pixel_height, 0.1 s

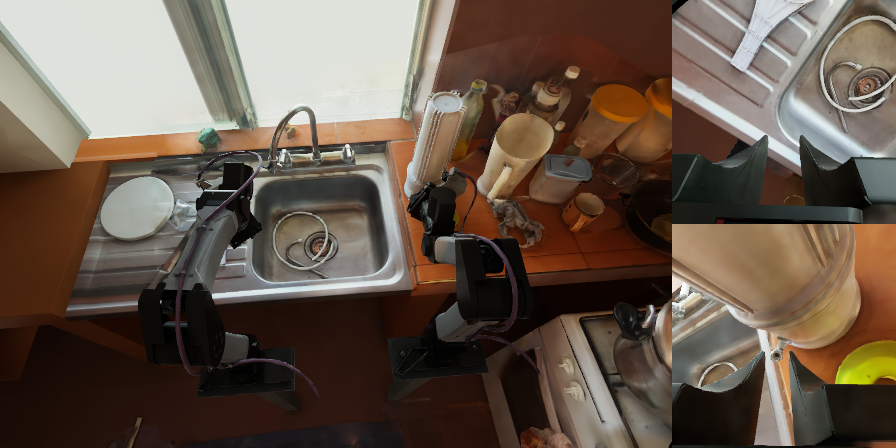R 210 826 579, 2 35 94, 87 45 -19, 22. L -251 782 433, -29 89 35, 78 1 63, 30. Camera 1085, -2 86 52, 100 2 0

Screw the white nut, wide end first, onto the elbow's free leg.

R417197258499499500499 L243238303500500500501
